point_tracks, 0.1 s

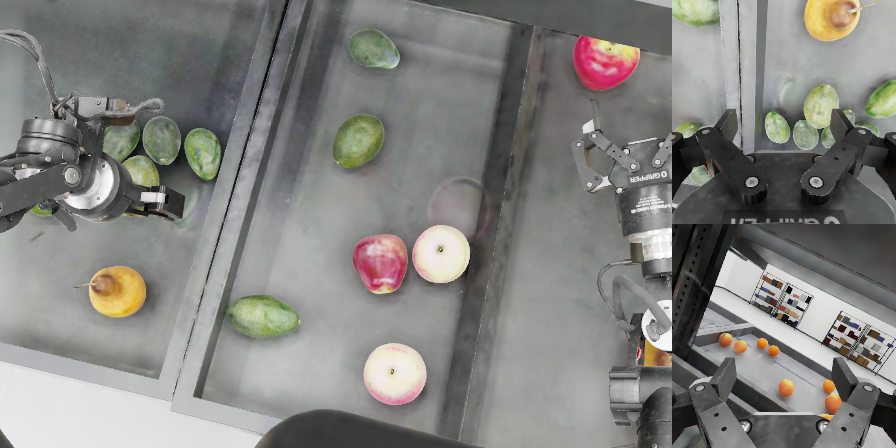R 334 -149 1023, -9 -98 19, 89 -16 -43, 87. L -250 -17 1154, 13 18 98, -99 -8 15, 87. Camera 1297, 0 -29 -96
0: (652.1, 195.0, 1.000)
1: (587.2, 100.9, 1.046)
2: (686.4, 79.4, 1.000)
10: (101.6, 190.1, 1.037)
11: (97.4, 207.2, 1.162)
12: (178.8, 214.0, 1.147)

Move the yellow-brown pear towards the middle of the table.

10: (105.2, 208.7, 1.050)
11: (91.8, 219.3, 1.172)
12: (171.8, 239.7, 1.163)
